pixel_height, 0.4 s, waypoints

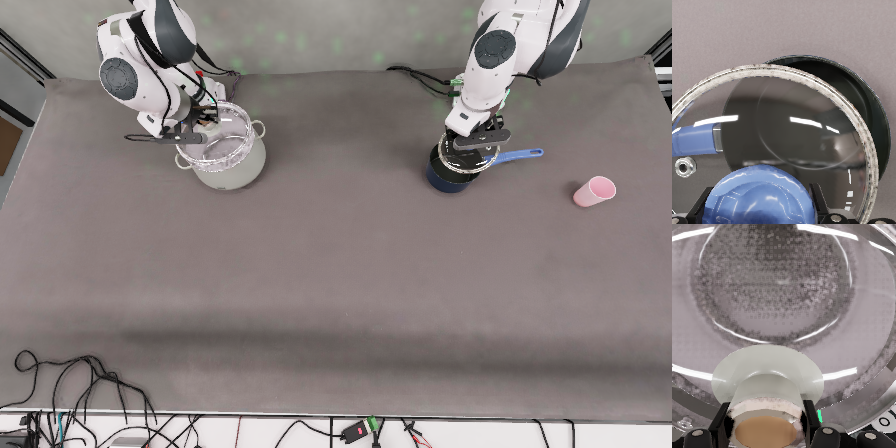R -416 718 603, 0 89 46, -100 0 0, 49. L 356 756 528, 23 97 10, -97 23 2, 62. Camera 935, -4 94 35, 100 4 0

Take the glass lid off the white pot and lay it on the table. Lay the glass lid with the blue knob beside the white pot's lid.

R246144219501500500460 L428167174495499513460
